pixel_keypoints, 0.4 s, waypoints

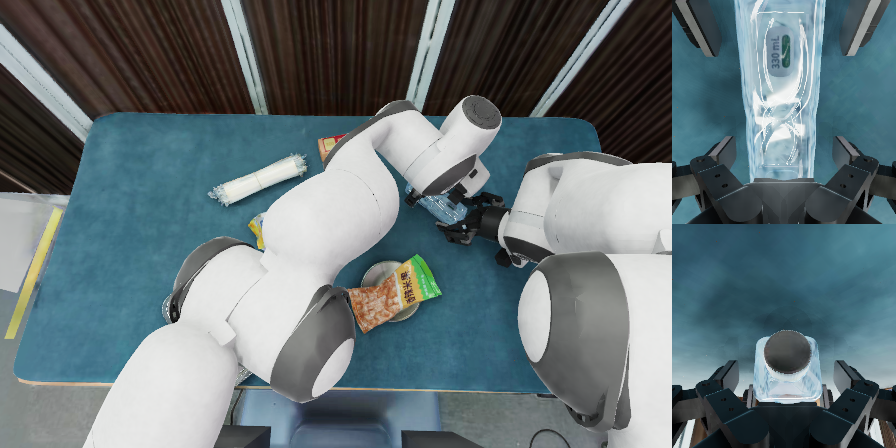R 274 -27 892, -53 -23 82, -70 67 -27, 85. L 212 -80 914, -7 30 95, -70 67 -26, 85. Camera 843, -1 -37 -93

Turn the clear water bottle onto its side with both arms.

R658500502628462502601505502 L602418502572472502600431502
